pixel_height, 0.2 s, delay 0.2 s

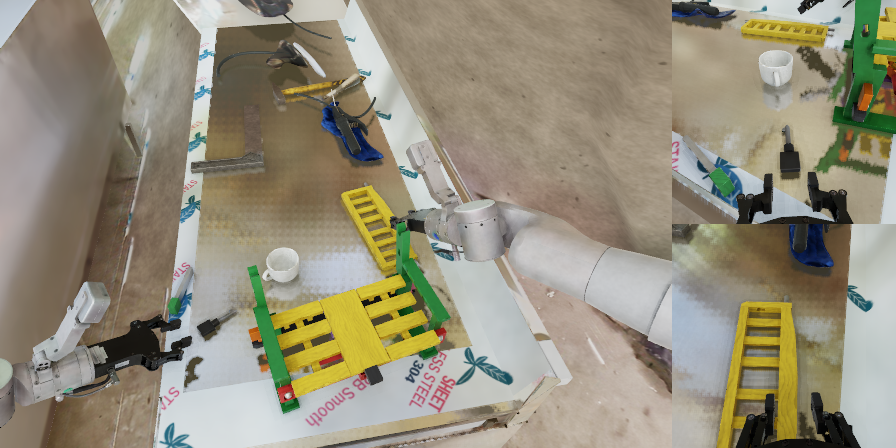R 142 632 608, -29 63 72, 92 -3 39, 35. L -270 656 357, 70 42 58, 64 0 -77, 34. Camera 694, 0 73 68, 100 0 0

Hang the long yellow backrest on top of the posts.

R401219049497504503501 L177334037500500500501
